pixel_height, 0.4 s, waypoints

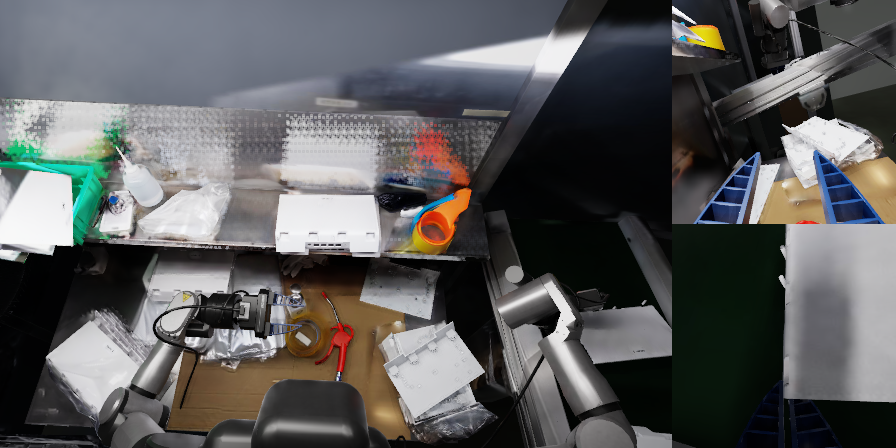R 574 988 303, 63 76 13, 15 5 -99, 4. L -69 1010 306, 99 -11 -9, -7 20 -98, 44. Camera 1269, 2 87 49, 100 -2 0

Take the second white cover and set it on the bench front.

R572313348501500500496 L298316259500500500501
